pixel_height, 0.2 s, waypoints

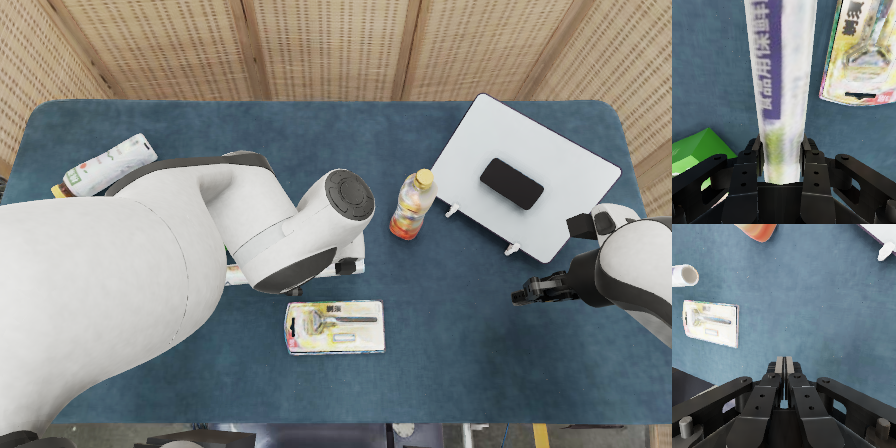R 302 676 160, -44 90 1, 90 44 9, 1. L -96 764 231, -35 94 0, 9 4 -100, 28. Camera 855, 1 92 39, 100 -1 0

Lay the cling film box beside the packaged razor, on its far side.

R524298179500500500499 L324263080495508502472
